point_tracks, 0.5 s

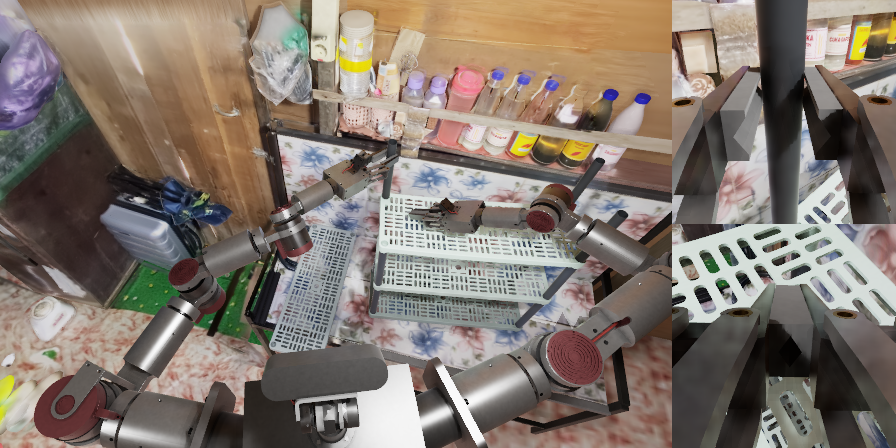R 229 -27 1105, -63 -5 78, 60 -67 44, 0. L 142 -181 1024, 75 -45 49, 66 60 -46, 23. Camera 1407, -2 -56 -83
0: (451.5, 215.8, 1.011)
1: (413.8, 216.8, 1.100)
2: (417.3, 212.2, 1.109)
10: (356.9, 173.4, 0.965)
11: (395.0, 160.3, 1.014)
12: (383.4, 152.0, 1.034)

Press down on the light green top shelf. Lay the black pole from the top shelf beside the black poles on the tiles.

0: (451.6, 216.0, 1.012)
1: (414.2, 217.3, 1.101)
2: (417.6, 212.7, 1.110)
10: (357.2, 164.3, 0.939)
11: (394.4, 149.8, 0.991)
12: (386.0, 143.9, 1.005)
